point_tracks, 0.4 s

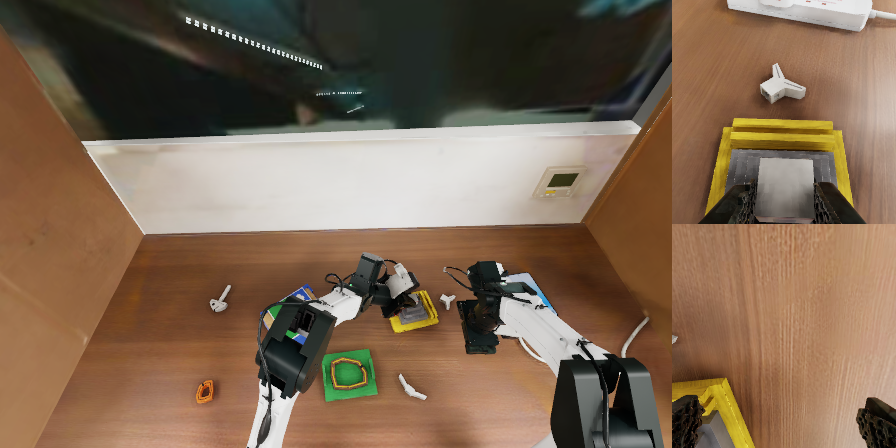R 336 277 821, 3 56 83, 0 83 -56, 74. L 207 209 900, 85 21 48, 21 70 -69, 23. Camera 882, -3 -69 -72
0: (484.5, 318.0, 0.722)
1: (463.8, 314.8, 0.847)
2: (472.1, 352.2, 0.795)
10: (375.8, 294.3, 0.843)
11: (413.0, 305.6, 0.885)
12: (407.2, 292.3, 0.915)

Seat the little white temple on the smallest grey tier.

10: (375.8, 294.3, 0.843)
11: (413.9, 307.6, 0.881)
12: (406.4, 290.3, 0.920)
